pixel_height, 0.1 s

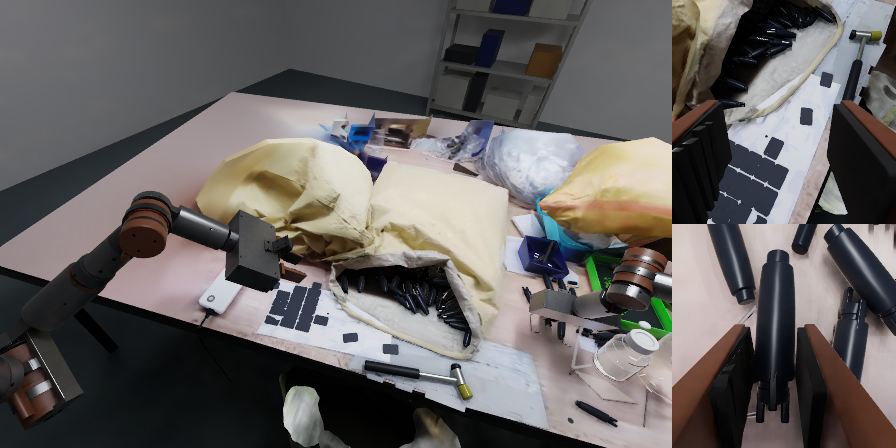R 553 708 449, 15 89 44, 94 0 -33, 18. L -75 507 429, 73 66 15, 21 0 -98, 41. Base. Camera 751, 1 67 74, 100 -1 0

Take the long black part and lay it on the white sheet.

R556305085498497500482 L296268244500500500499 B500500500
